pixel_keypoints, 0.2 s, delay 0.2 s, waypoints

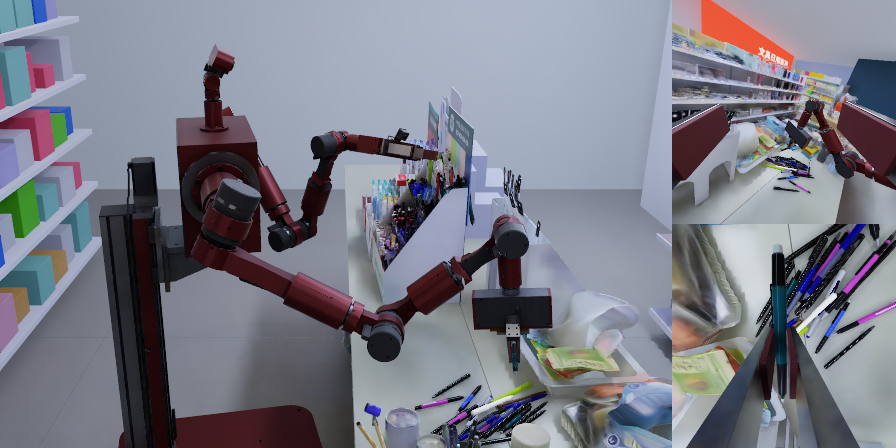R 382 281 1584, 12 94 31, -97 5 23, 9. L 211 -177 1847, 67 18 -72, -72 -5 -69, 92. Base. Camera 958, 0 -94 -34

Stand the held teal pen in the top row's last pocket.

R664540532688594547682603539 L549387500569391500598398500 B500500500
